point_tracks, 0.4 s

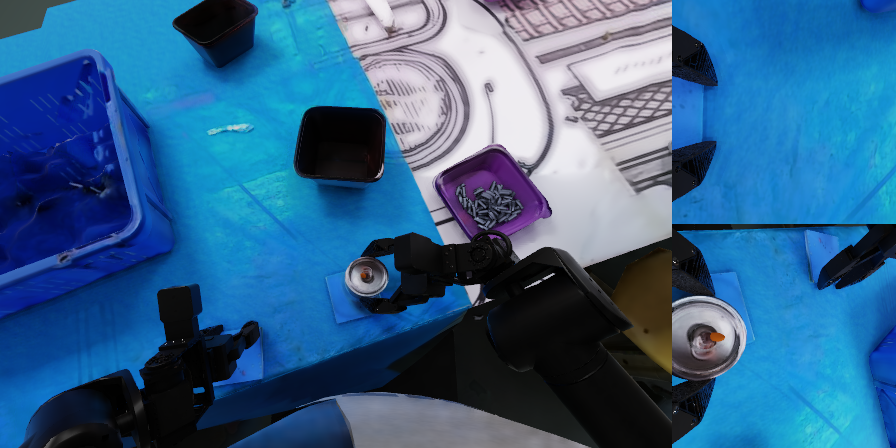R 50 106 599, -66 21 72, 6 -94 32, 76. L -203 207 620, 0 -4 100, 99 -14 -1, 56. Camera 649, -6 -33 -94
0: (413.4, 272.4, 0.513)
1: (360.8, 303.3, 0.584)
2: (362.3, 254.2, 0.615)
10: (211.4, 353.7, 0.500)
11: (254.2, 323.7, 0.619)
12: (217.2, 328.8, 0.620)

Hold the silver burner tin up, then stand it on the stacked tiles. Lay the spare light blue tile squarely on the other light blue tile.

0: (424.8, 271.8, 0.497)
1: (369.5, 292.6, 0.574)
2: (370.0, 263.8, 0.592)
10: (212.5, 368.3, 0.495)
11: (255.6, 336.1, 0.614)
12: (218.5, 341.2, 0.615)
